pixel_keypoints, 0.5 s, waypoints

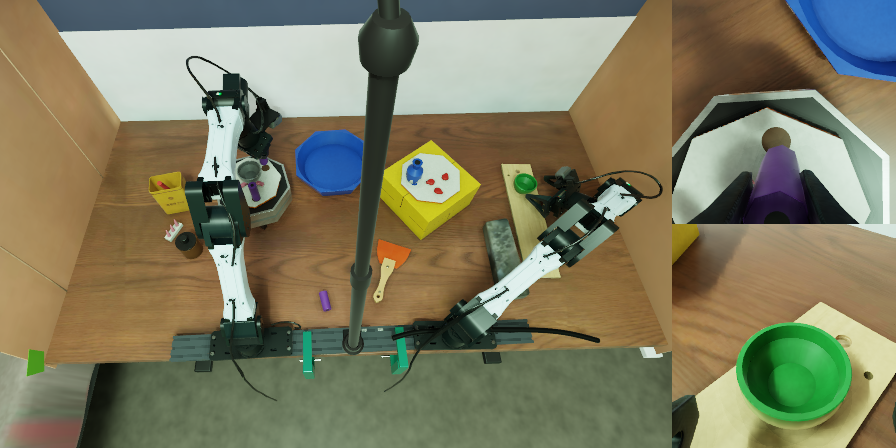R 599 -104 1115, -61 -39 70, 74 -59 32, 91. L -201 -194 1019, 14 22 97, 83 50 -24, 23. Camera 992, 0 -47 -88

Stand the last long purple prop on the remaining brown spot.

R745469500690464499713431501 L406364515429398513422391511
